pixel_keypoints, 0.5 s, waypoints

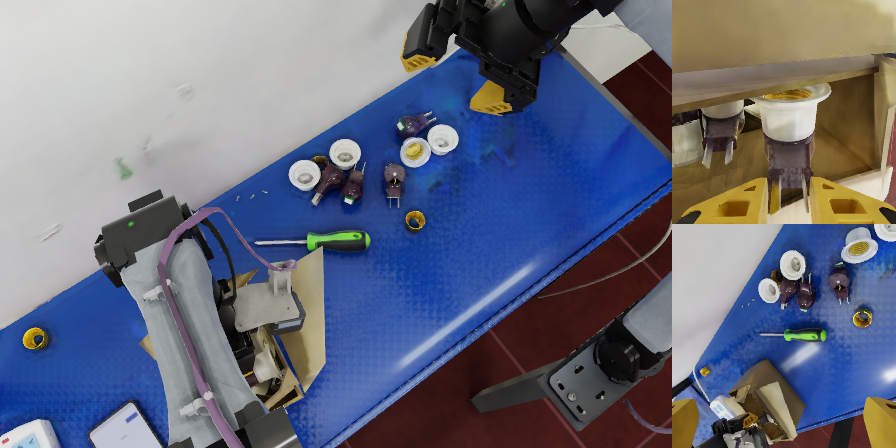R 122 -158 627, -46 26 85, 86 37 35, 82. L -121 161 684, 17 61 77, 39 68 -62, 17. Camera 816, 0 -36 -93

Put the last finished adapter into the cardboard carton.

R691194500571253498648319501 L359609522399698522395678508
